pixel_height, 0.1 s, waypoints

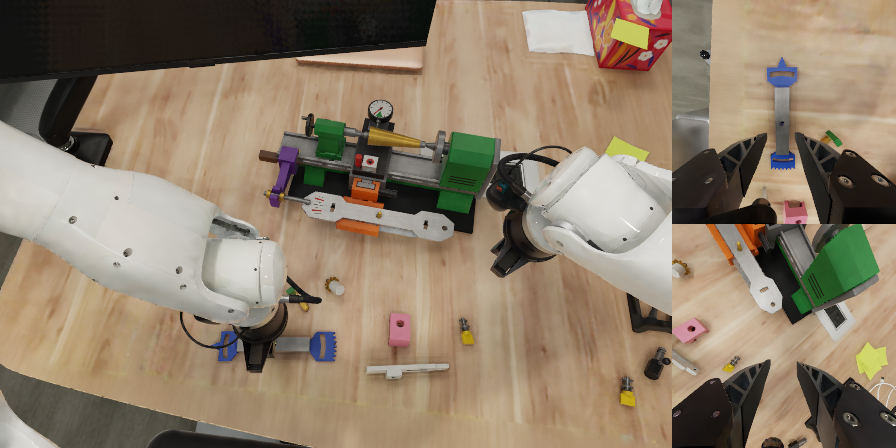R 267 630 301, 3 95 30, 69 -24 69, 32. L -102 730 189, 2 100 -1, 2 1 100, 36. Camera 802, 0 88 47, 100 0 0

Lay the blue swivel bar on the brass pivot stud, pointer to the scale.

R514244172500500499501 L273340045500500500501
